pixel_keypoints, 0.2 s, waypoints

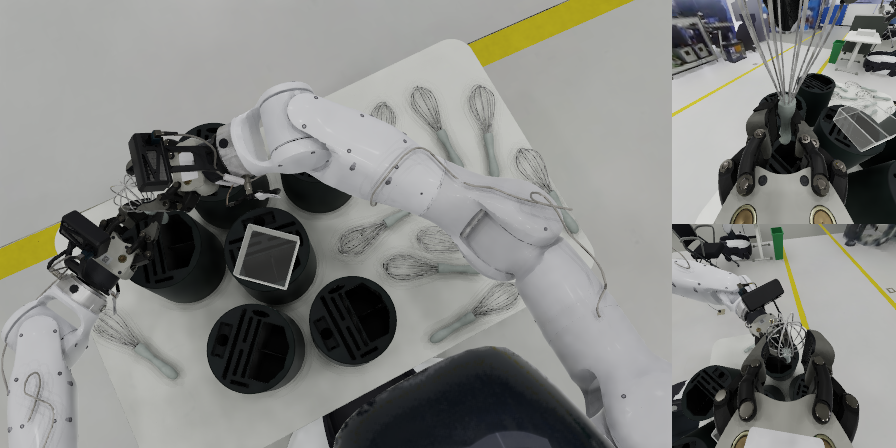R -274 -47 832, -91 31 28, -26 -94 20, 46. L -287 -22 936, 57 -78 25, 82 56 -11, 13. Camera 1227, 0 -21 -98

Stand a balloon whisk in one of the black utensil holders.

R378405501307458507305439496 L269571500324485501314474499
